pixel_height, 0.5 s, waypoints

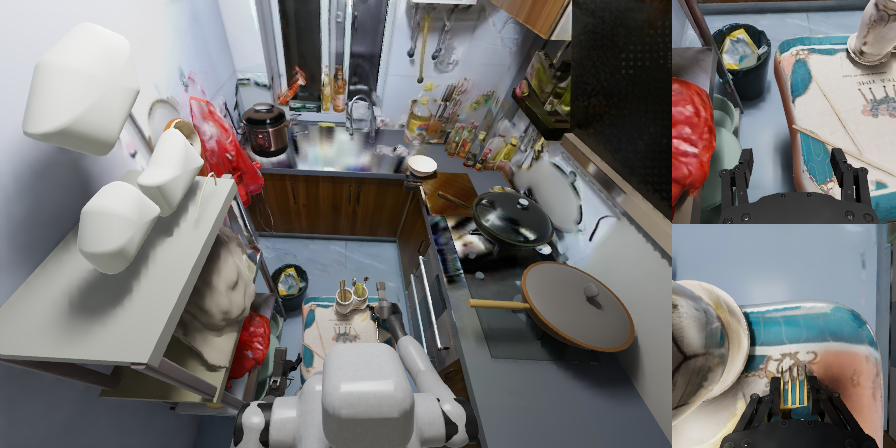R 255 1335 575, 1 91 42, 100 -1 -1, 25. L -161 1166 297, 10 58 81, 99 -2 -10, 72. Camera 1351, 2 75 67, 100 -3 0

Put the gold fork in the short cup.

R378300118527501503475
